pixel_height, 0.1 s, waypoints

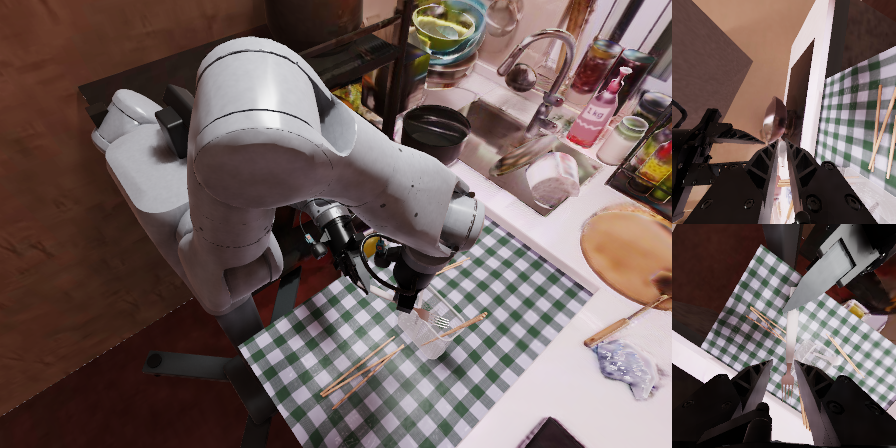R 126 651 329, -9 100 2, 30 1 95, 25. L 68 675 359, 43 20 -88, -27 96 9, 8. Camera 966, 0 79 61, 100 0 0

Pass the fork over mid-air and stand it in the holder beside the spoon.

R415308350496501483501 L369288292500500500492
